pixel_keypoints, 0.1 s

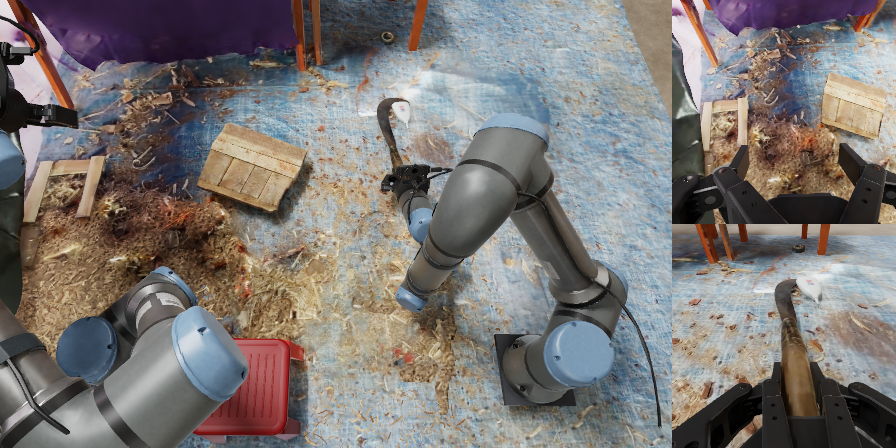R 186 -149 1293, -8 -53 85, 100 -6 5, 32. L -524 -186 819, -1 -5 100, 100 2 1, 88. Camera 1143, 2 -44 -90

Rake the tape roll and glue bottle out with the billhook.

R575460492563430494569430492
